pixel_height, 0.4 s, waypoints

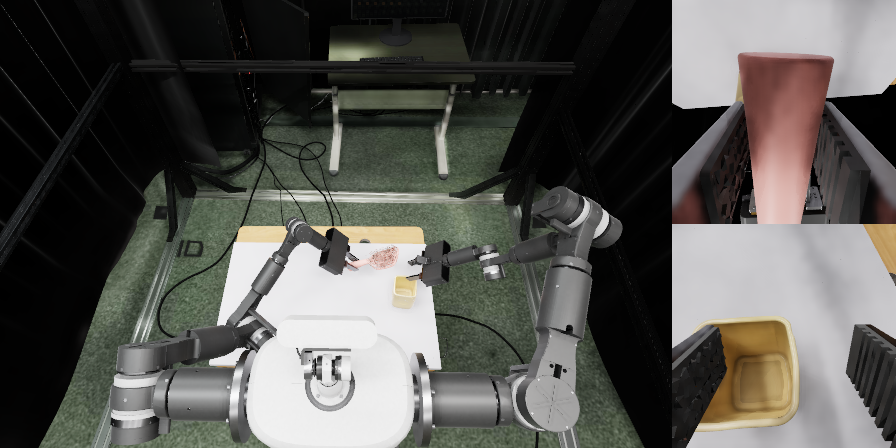R 227 1220 649, -69 71 14, 21 1 98, 55. L 32 1224 678, 68 72 -11, 18 -2 98, 27. Camera 1387, -2 82 57, 100 3 0

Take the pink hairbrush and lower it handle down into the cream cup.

R412255280501500500525 L354265162500500501473
